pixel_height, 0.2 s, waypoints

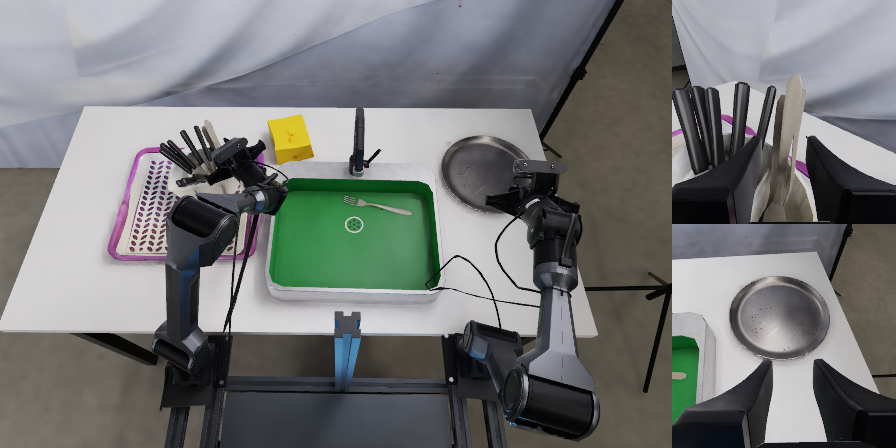R 380 719 450, 20 68 70, 98 -9 -19, 30. L -287 817 649, -65 17 74, 75 -2 66, 34. Camera 974, 0 88 47, 100 0 0

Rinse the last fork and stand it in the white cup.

R502193234483480498499 L222151175497506494501
